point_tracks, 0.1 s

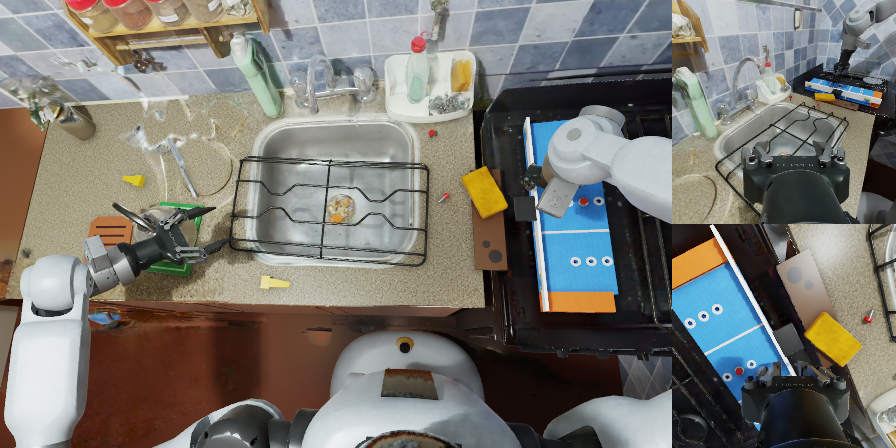R 427 -69 873, 21 12 97, -87 -43 24, 26. L -234 -2 836, 80 -37 46, 54 78 -30, 76. Camera 1363, -16 -27 -95
0: (553.3, 178.8, 0.757)
1: (547.2, 196.2, 0.868)
2: (525.6, 187.2, 0.879)
10: (162.6, 246.5, 0.780)
11: (232.4, 241.9, 0.821)
12: (210.9, 204.9, 0.851)

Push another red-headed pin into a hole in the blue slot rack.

0: (539.5, 165.5, 0.765)
1: (531.3, 191.4, 0.875)
2: (510.8, 181.1, 0.886)
10: (162.6, 246.4, 0.781)
11: (232.4, 242.0, 0.822)
12: (210.9, 204.7, 0.851)
